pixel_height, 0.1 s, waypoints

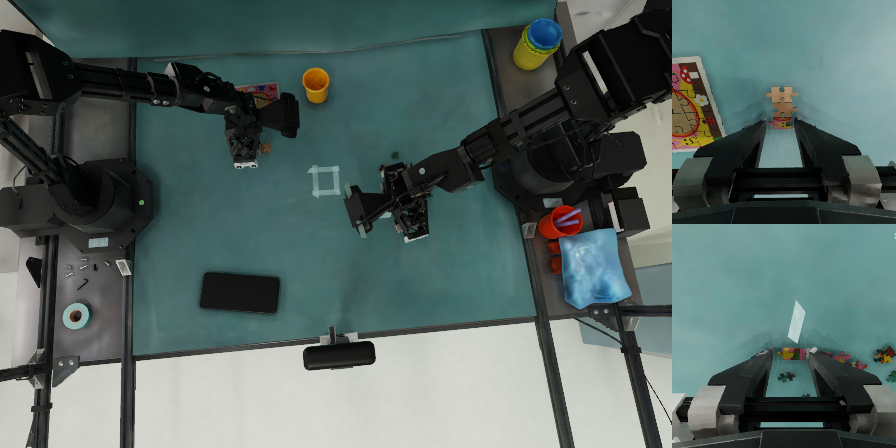R 129 846 211, 0 100 0, -30 0 95, 34. L -196 847 366, 0 100 0, 7 0 -100, 28. Camera 861, -1 98 21, 100 1 0

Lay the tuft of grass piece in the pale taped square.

R400212016500500499485 L252145015500500501499
